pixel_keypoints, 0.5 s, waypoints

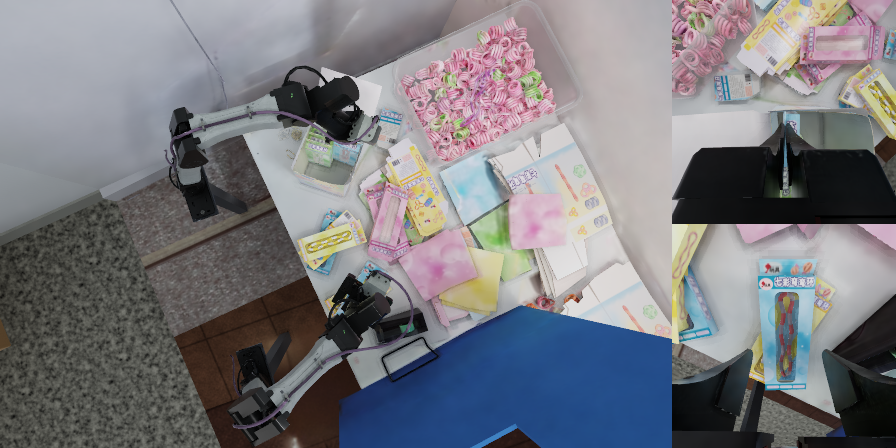R 70 212 1195, 27 -33 90, 85 52 -6, 86. L 49 -212 1080, 67 31 68, -35 93 -8, 2. Camera 1284, 0 -7 -100

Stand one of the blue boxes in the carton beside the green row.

R517638532510597531537622534 L485352527516385526518377525
